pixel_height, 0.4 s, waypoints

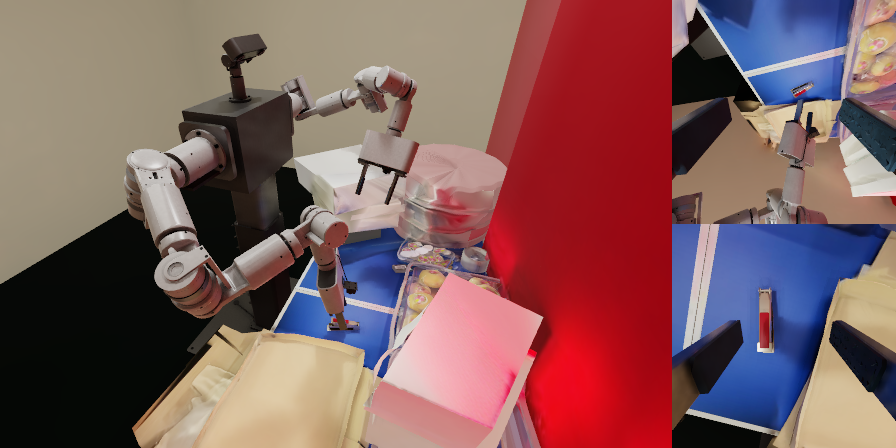R 18 705 599, 22 98 0, -1 0 -100, 72. L 111 487 866, -30 87 -39, 83 4 -55, 89. Camera 803, 0 56 83, 100 0 0

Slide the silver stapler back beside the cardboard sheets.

R337315125499501500517 L373195316500501500501
